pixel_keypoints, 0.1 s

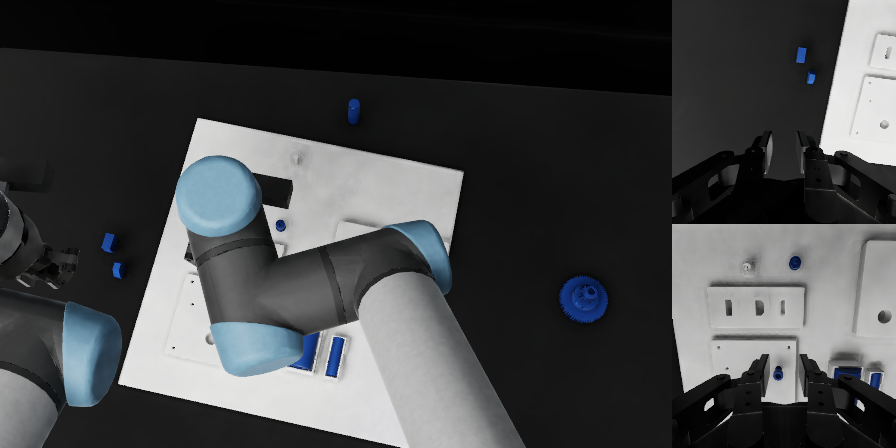R -107 66 1013, 0 32 95, 98 20 -7, 27. L -336 58 935, 0 33 95, 100 7 -2, 24. Camera 1069, 0 -32 -95

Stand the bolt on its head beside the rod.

R392590521387620518420631519 L166528500227578500186574500
